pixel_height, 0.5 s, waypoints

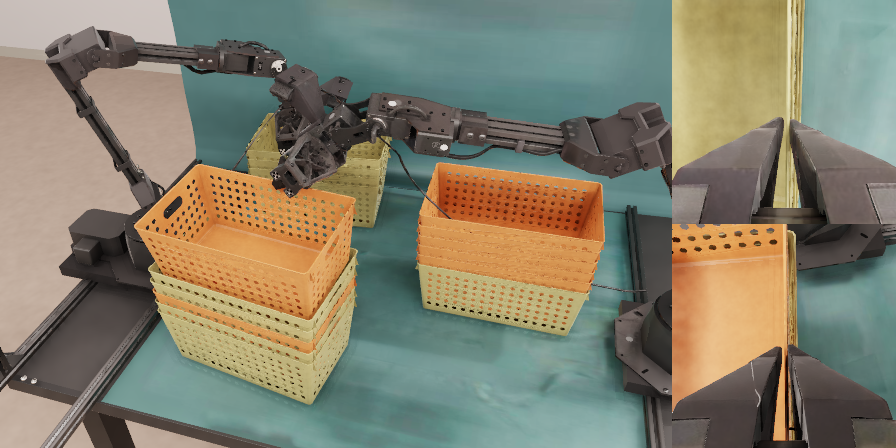R -105 508 788, -71 65 27, 42 8 91, 2. L -73 625 1065, 24 97 10, -20 15 -97, 2. Camera 807, -2 60 80, 100 4 0

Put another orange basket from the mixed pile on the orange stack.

R277166327500500503498 L310153183500500500498
